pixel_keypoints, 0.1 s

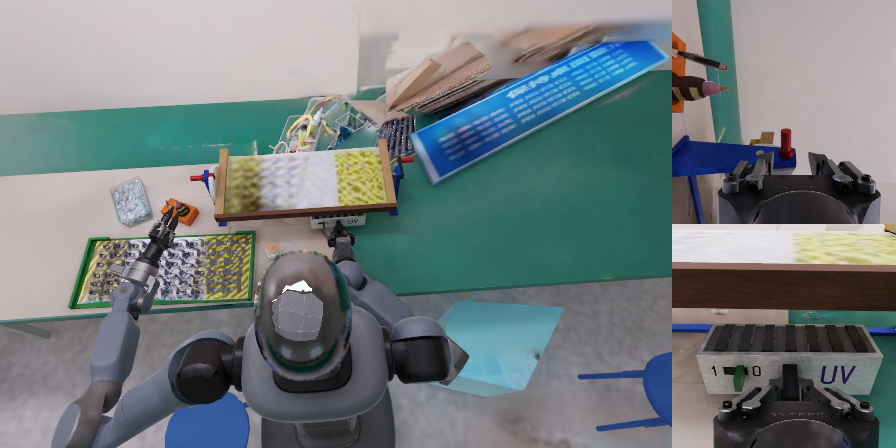R 10 6 1349, -8 -52 85, 100 -8 4, 16. L -521 -37 1192, 24 -86 46, 0 -47 -88, 39. Camera 1245, 0 -47 -88

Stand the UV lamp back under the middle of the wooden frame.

R492522509487495508493494508 L323532500335475496344491503
